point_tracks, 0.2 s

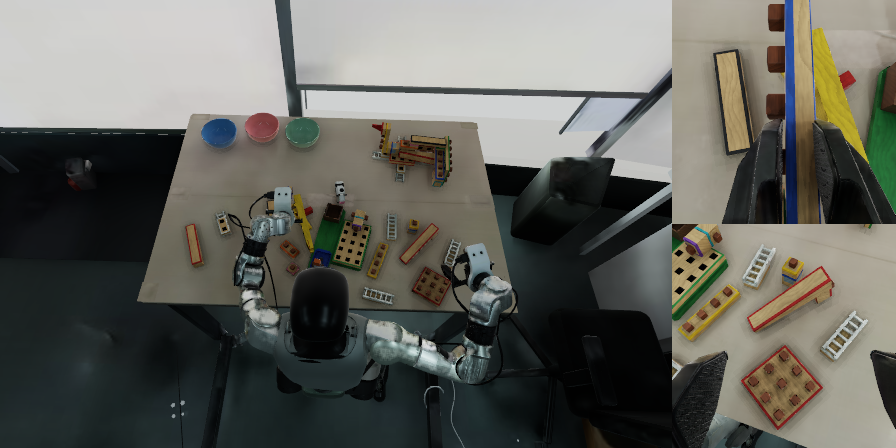R 327 105 992, -25 -34 91, 95 -25 16, 82. L -152 -41 1165, 0 -25 97, 100 -1 0, 16. Camera 1139, 2 -48 -88
0: (484.7, 284.8, 0.883)
1: (440.2, 268.0, 0.983)
2: (474.4, 257.9, 1.000)
10: (282.7, 220.1, 1.049)
11: (293.6, 210.9, 1.165)
12: (282.3, 211.0, 1.165)

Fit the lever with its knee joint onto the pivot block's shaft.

0: (484.7, 284.7, 0.883)
1: (440.2, 268.0, 0.983)
2: (474.3, 257.8, 1.000)
10: (288.9, 220.4, 1.044)
11: (297.3, 211.7, 1.161)
12: (291.0, 211.5, 1.161)
